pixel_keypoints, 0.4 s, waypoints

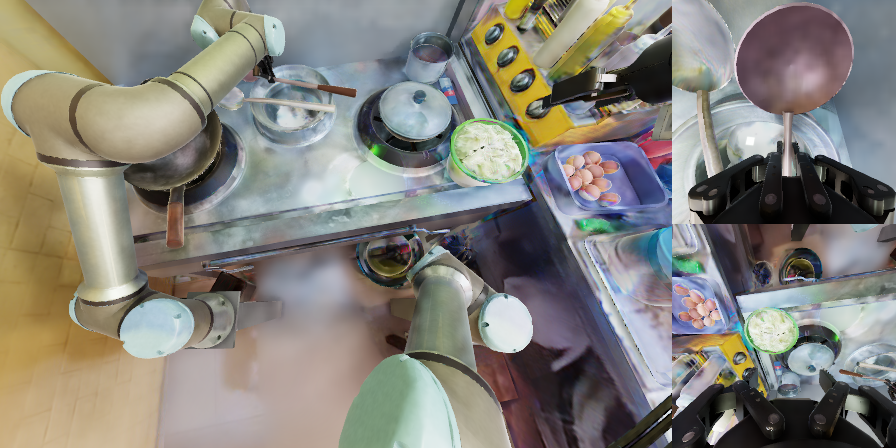R 410 -213 402, 2 -19 98, -100 3 3, 88. L -240 -545 853, 16 18 97, 21 -97 15, 15. Camera 740, -1 -31 -95

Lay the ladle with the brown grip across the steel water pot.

L421238504437280502436287504
